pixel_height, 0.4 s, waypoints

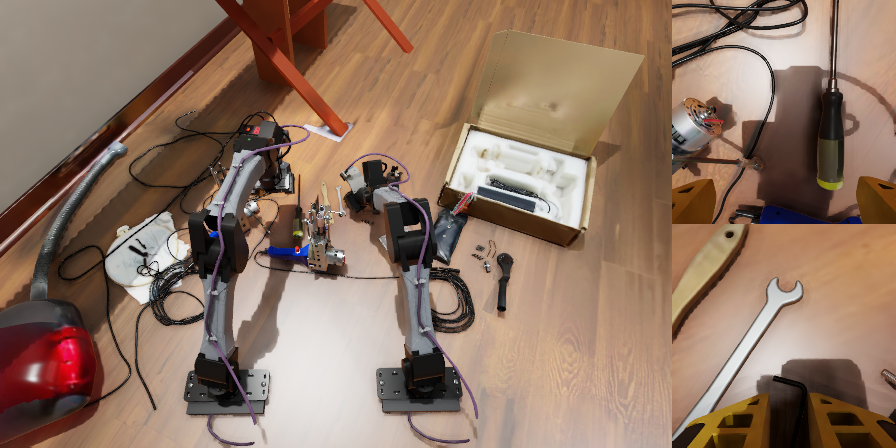R 33 968 753, -40 74 53, 79 -1 61, 15. L -191 827 672, -2 96 28, 100 1 5, 65. Camera 981, -2 83 56, 100 2 0

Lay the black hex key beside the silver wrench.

R352199012499500499514 L275191154500500500500
